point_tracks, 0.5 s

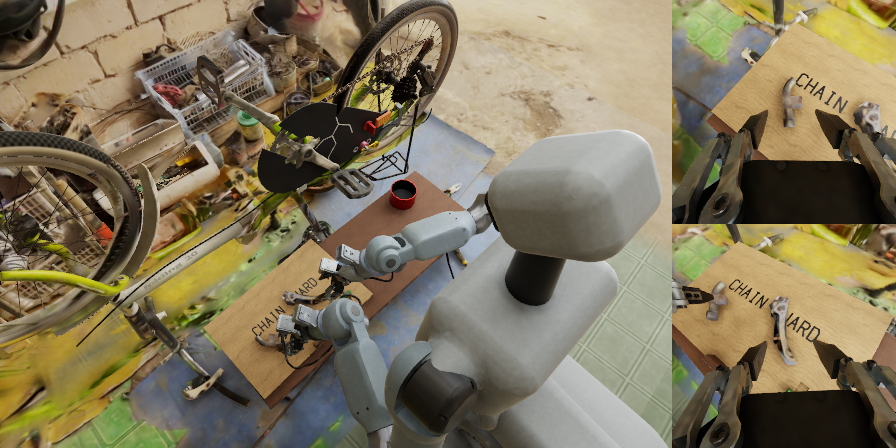R -51 197 1324, -59 41 70, 12 -81 57, 67. L -158 326 1239, -59 35 73, 14 -84 52, 66. Camera 1436, 0 -55 -84
0: (342.9, 276.0, 1.240)
1: (317.2, 301.7, 1.299)
2: (321.1, 276.2, 1.349)
10: (303.2, 331.0, 1.152)
11: (283.9, 323.7, 1.262)
12: (277.5, 353.3, 1.217)

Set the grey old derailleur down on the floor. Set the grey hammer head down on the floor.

0: (336.2, 279.5, 1.242)
1: (311.8, 305.1, 1.303)
2: (315.5, 279.4, 1.351)
10: (302.2, 328.8, 1.161)
11: (283.4, 323.4, 1.271)
12: (277.7, 352.4, 1.225)
